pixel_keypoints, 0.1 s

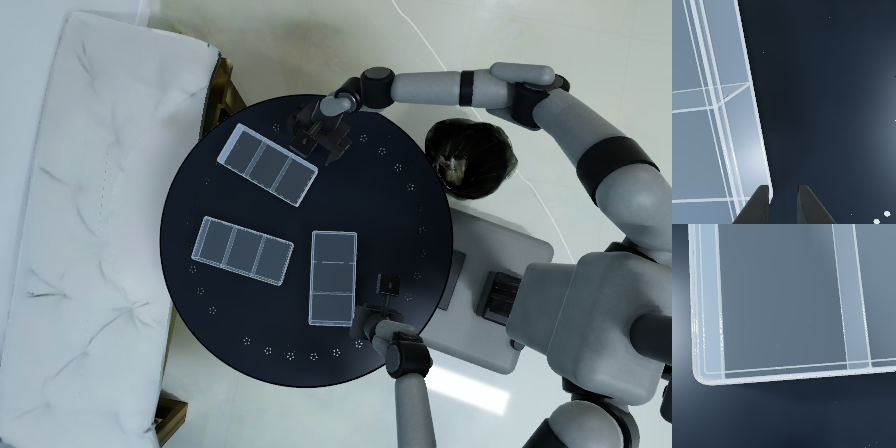R -55 -167 1150, -34 53 78, -82 -57 3, 89. L 68 191 1126, -17 -17 97, 95 21 21, 9. Camera 1216, 0 -6 -100

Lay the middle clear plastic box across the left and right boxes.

R495340496490407498465384494 L544666499536635499521630497
